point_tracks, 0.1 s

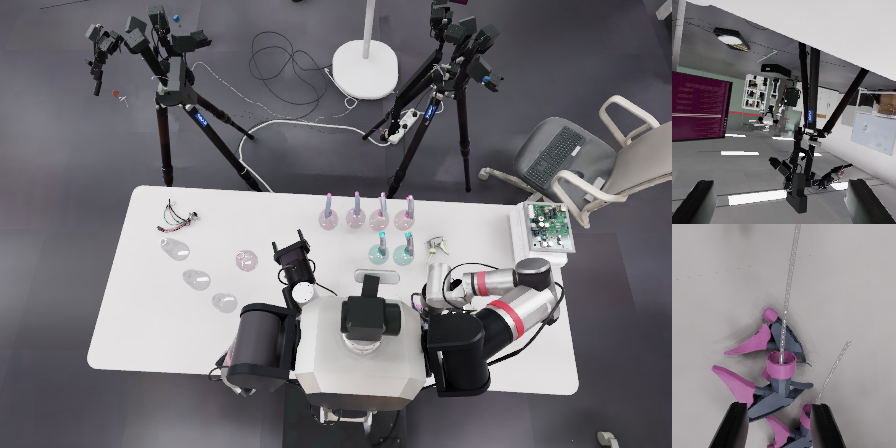R 325 312 1236, 10 54 83, -27 82 -50, 39. L -168 52 1215, -34 -74 58, -90 44 3, 85. Camera 1386, 0 -32 -95
0: (432.9, 300.6, 1.135)
1: (429.6, 305.1, 1.250)
2: (427.4, 320.9, 1.221)
10: (296.9, 267.5, 1.146)
11: (273.8, 245.8, 1.217)
12: (300.9, 232.5, 1.213)

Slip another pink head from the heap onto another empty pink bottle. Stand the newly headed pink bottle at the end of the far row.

0: (432.9, 300.7, 1.135)
1: (429.6, 305.2, 1.250)
2: (427.4, 320.9, 1.221)
10: (286.0, 270.1, 1.120)
11: (260.5, 247.7, 1.181)
12: (288.4, 233.4, 1.182)
